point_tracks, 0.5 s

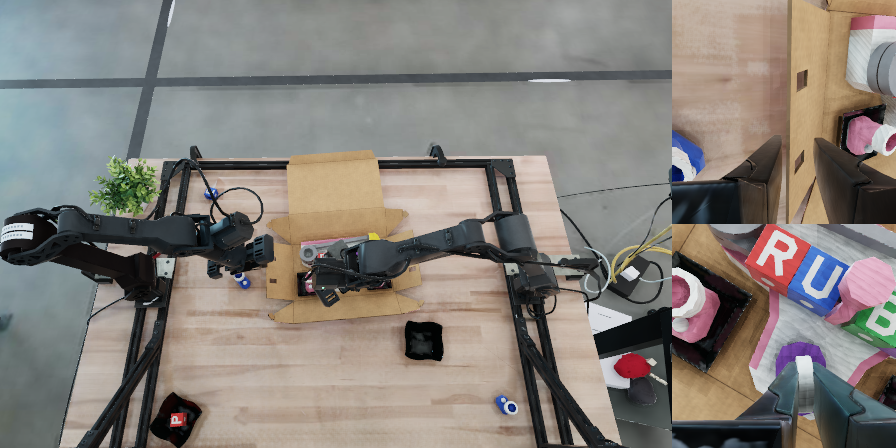R 20 124 1027, -22 13 97, 81 -53 25, 6. L -183 101 1026, 50 33 80, 86 -29 -42, 18. Camera 1041, 0 -43 -90
0: (357.4, 274.6, 0.911)
1: (339.7, 278.4, 1.024)
2: (348.5, 272.2, 1.030)
10: (224.8, 252.1, 0.931)
11: (266.5, 263.9, 1.018)
12: (254.1, 267.8, 1.035)

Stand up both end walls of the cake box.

0: (357.1, 275.8, 0.917)
1: (337.5, 280.9, 1.028)
2: (350.3, 271.9, 1.038)
10: (224.8, 252.1, 0.931)
11: (266.4, 263.9, 1.019)
12: (254.2, 267.8, 1.035)
